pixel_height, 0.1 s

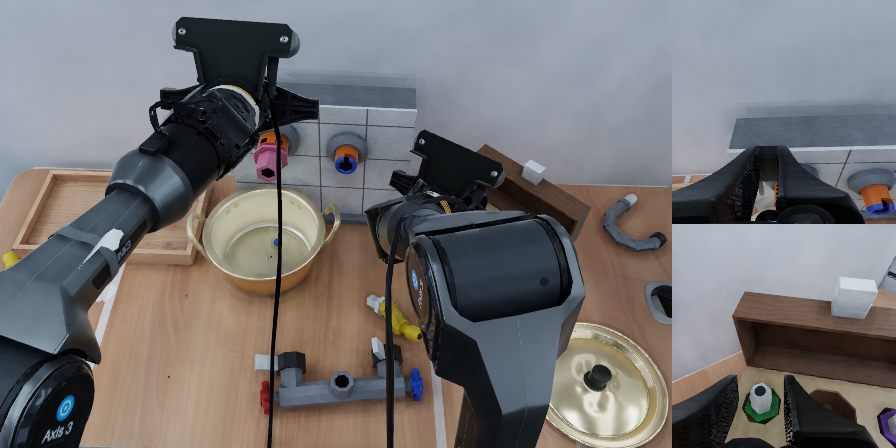R 179 599 553, 52 50 70, 81 -1 -59, 32. L -98 435 563, 3 49 87, 100 4 -6, 14. Camera 702, 0 77 64, 100 0 0

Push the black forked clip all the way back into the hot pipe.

R467194103500500500499 L264095258502501495486
